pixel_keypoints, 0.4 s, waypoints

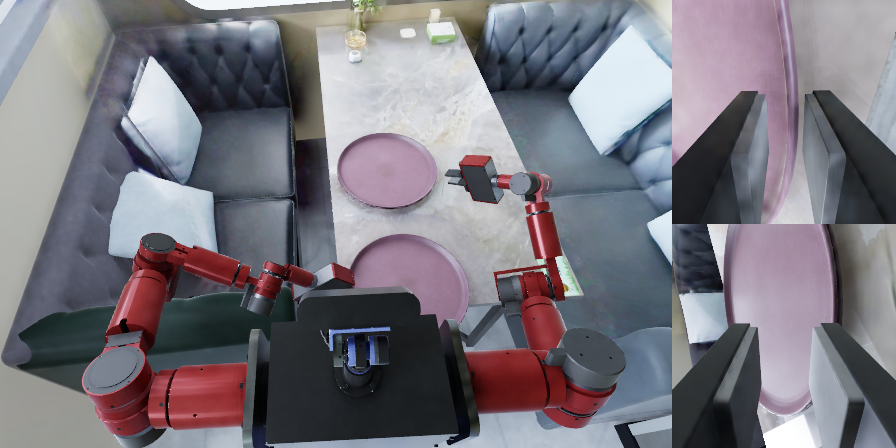R 370 -150 1251, -62 -17 77, 48 70 54, 20. L 32 198 1118, 64 34 69, -75 47 46, 14. Camera 1366, -2 -56 -83

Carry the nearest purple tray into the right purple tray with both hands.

R649435500613421498618439502 L484590503506609505518600501
